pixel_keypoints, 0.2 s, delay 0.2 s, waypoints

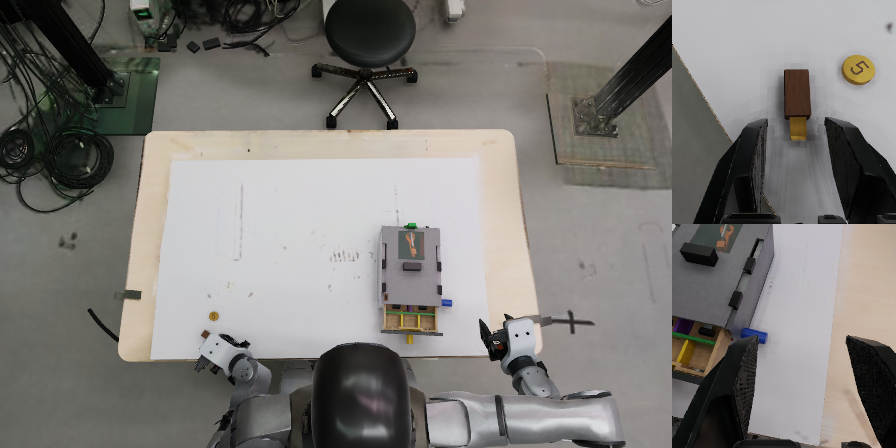R 317 195 938, -16 -57 80, 98 -18 6, 48. L -273 269 1063, -63 -21 75, 57 -78 25, 32. Camera 1115, 1 -31 -95

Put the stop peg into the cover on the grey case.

R685718500642649500672641500 L403707508385662507372686509
